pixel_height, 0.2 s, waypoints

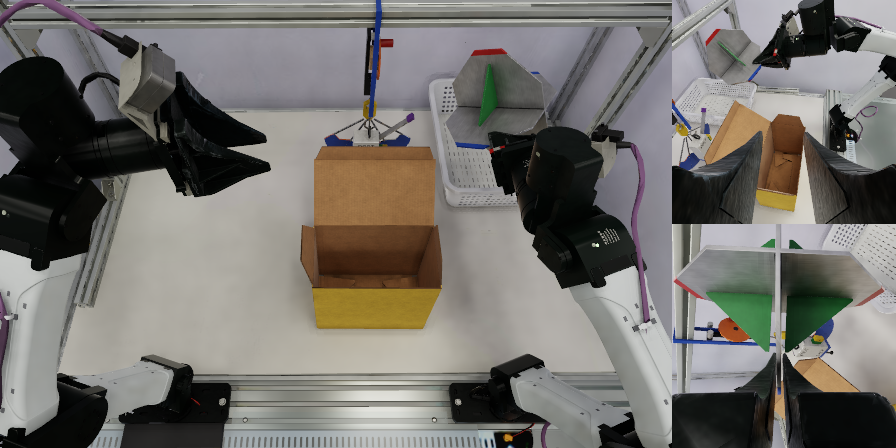R 242 550 482, 12 25 96, 39 88 -28, 3. L -91 406 342, 98 -1 19, 19 0 -98, 35. Camera 954, -1 86 51, 100 1 0

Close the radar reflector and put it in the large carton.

R476148447526483559497 L256143548501494498501
